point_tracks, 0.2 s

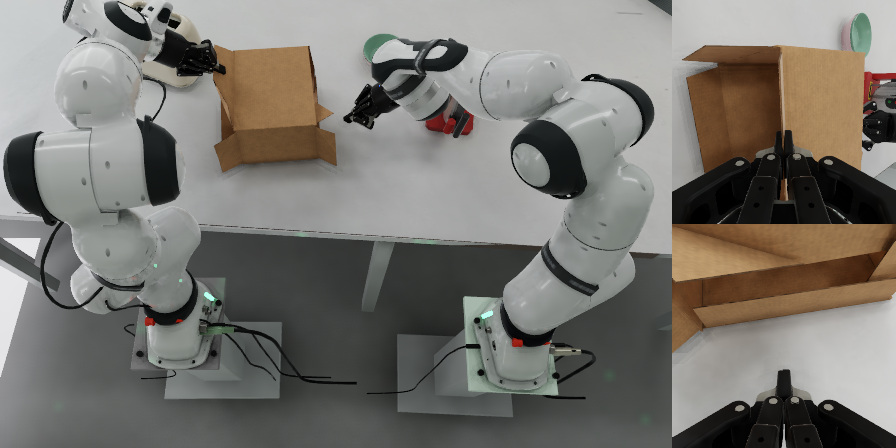R 34 -271 1307, -66 26 71, 9 -90 42, 0. L -275 -365 1206, 65 12 75, 75 -28 -60, 4. Camera 1129, 1 -41 -91
0: (382.9, 98.2, 1.222)
1: (348.9, 121.9, 1.302)
2: (349.5, 115.5, 1.311)
10: (175.1, 51.0, 1.116)
11: (223.1, 67.7, 1.199)
12: (217.1, 72.3, 1.213)

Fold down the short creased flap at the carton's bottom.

0: (388.9, 115.8, 1.197)
1: (354.1, 137.9, 1.279)
2: (354.9, 131.2, 1.288)
10: (176.3, 51.3, 1.119)
11: (223.7, 68.3, 1.202)
12: (218.5, 72.3, 1.214)
